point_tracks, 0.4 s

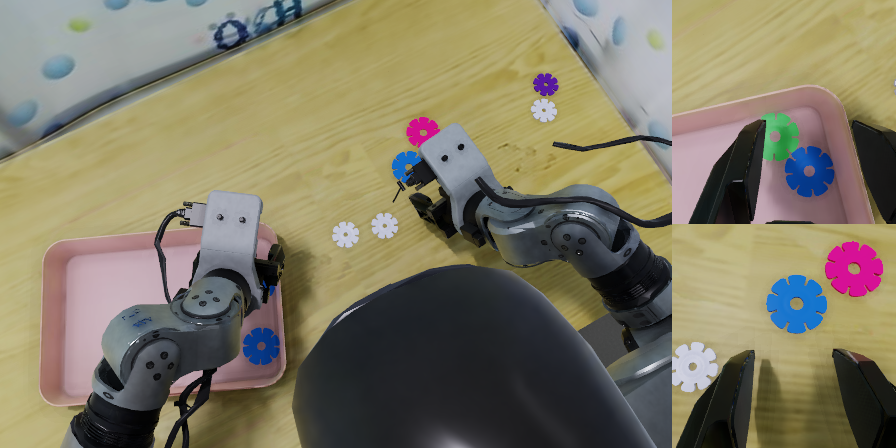R 111 -41 721, -36 -28 89, 82 -54 16, 41. L -92 25 671, 10 -36 93, 99 14 -5, 51. Camera 713, 0 -28 -96
0: (492.7, 216.2, 0.614)
1: (411.0, 203.0, 0.716)
2: (453.5, 174.5, 0.726)
10: (220.7, 300.3, 0.559)
11: (283.1, 251.7, 0.669)
12: (218.3, 242.3, 0.672)

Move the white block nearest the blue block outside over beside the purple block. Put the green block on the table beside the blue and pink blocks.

0: (481.8, 231.3, 0.611)
1: (397.8, 220.1, 0.711)
2: (438.2, 188.3, 0.722)
10: (208.6, 306.4, 0.568)
11: (269.8, 254.8, 0.678)
12: (205.2, 247.7, 0.680)
